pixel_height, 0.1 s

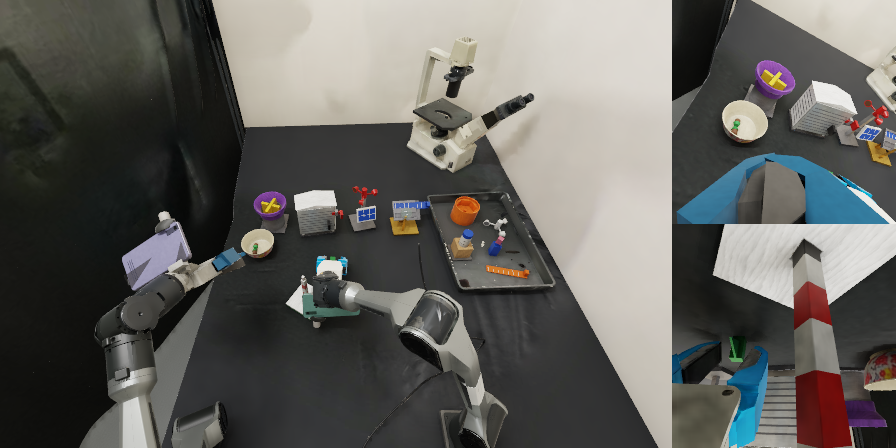R -18 831 570, 5 71 71, -100 -1 8, 40. L -263 590 444, 17 47 87, 88 -46 8, 40. Camera 858, -1 75 66, 100 1 0

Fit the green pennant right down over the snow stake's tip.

R333260023500501500501 L226247268500500500501
